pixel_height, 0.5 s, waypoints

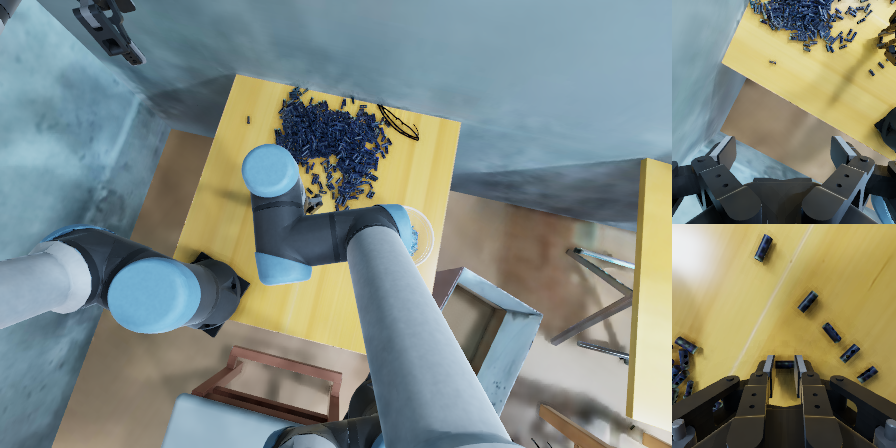R -97 694 161, 0 100 0, -96 0 -29, 17. L -296 379 359, -2 100 1, 28 1 -96, 85. Camera 719, -1 98 20, 100 1 0

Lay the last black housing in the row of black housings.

R302242047499429500483 L132032340500500500500
